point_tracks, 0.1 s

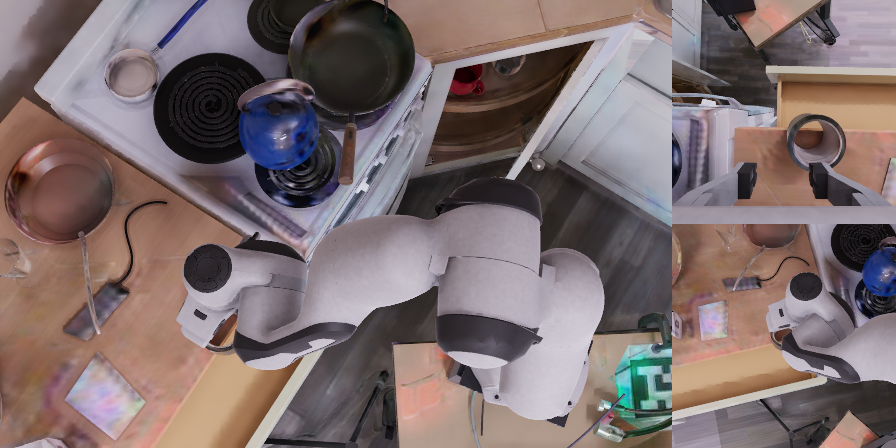R -181 123 1446, -1 22 98, -53 83 -19, 45. Camera 1569, 0 -25 -97
0: (222.6, 285.2, 1.329)
1: (241.7, 279.4, 1.452)
2: (221.0, 311.2, 1.440)

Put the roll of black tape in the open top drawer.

0: (215.6, 288.4, 1.335)
1: (235.9, 284.7, 1.458)
2: (214.4, 316.1, 1.445)
